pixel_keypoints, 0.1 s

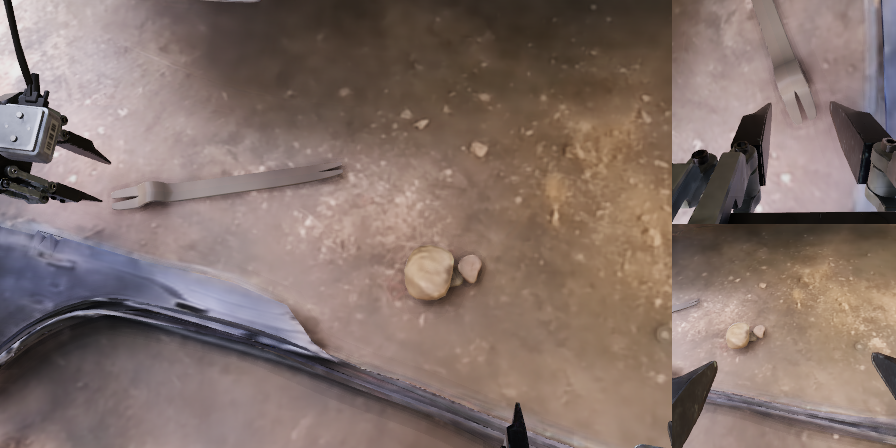R 169 126 531, 10 -48 87, 99 11 -5, 100. L -235 -44 792, 55 27 79, -16 96 -22, 38. Camera 765, 0 -41 -91

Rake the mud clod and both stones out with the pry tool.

R796921500662768500849802500 L131358445231479449248373453
